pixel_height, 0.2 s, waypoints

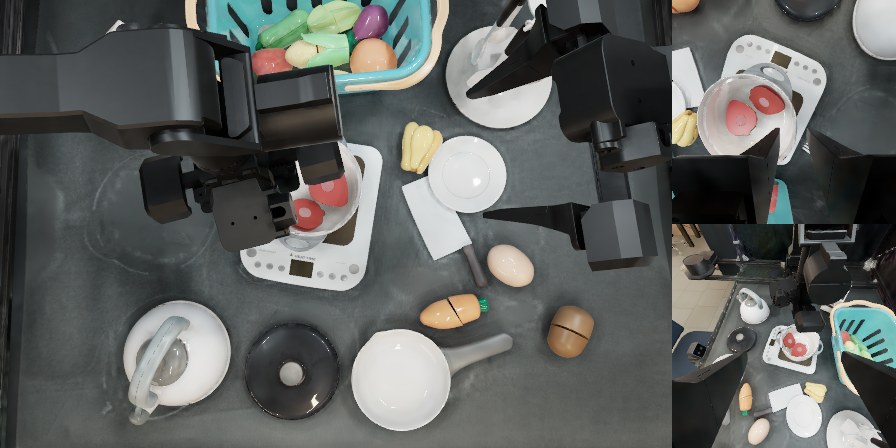R 113 395 102, -76 65 -9, -10 2 100, 86. L -82 587 109, 10 99 -13, -97 7 -24, 25. Camera 706, 0 99 12, 100 0 0

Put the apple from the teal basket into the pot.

R493151311 L257190121500500500500
